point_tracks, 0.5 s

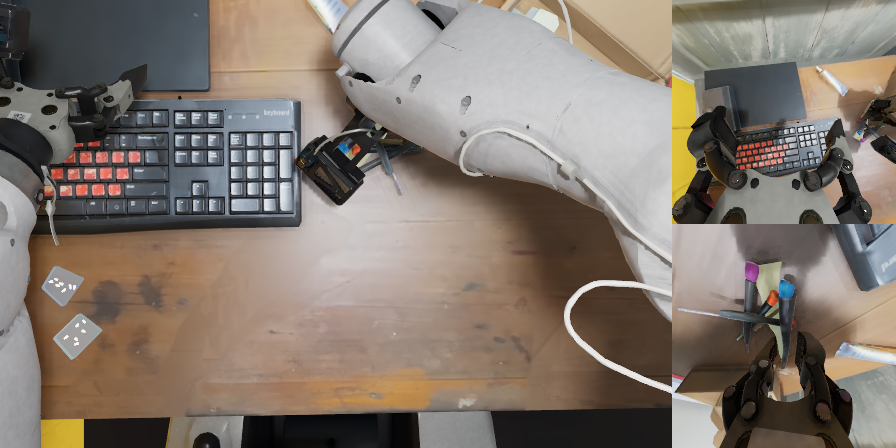R 54 -136 833, 0 1 100, -72 -69 1, 25. L -239 -153 655, 15 -77 62, 99 17 -4, 121. Camera 858, -1 -1 -100
0: (389.7, 85.3, 0.713)
1: (396.5, 120.1, 0.833)
2: (368.2, 93.1, 0.833)
10: (17.4, 149.5, 0.581)
11: (148.8, 68.5, 0.653)
12: (-1.3, 44.2, 0.658)

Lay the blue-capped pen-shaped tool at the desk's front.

0: (388.8, 86.7, 0.717)
1: (395.5, 120.8, 0.836)
2: (367.9, 94.6, 0.837)
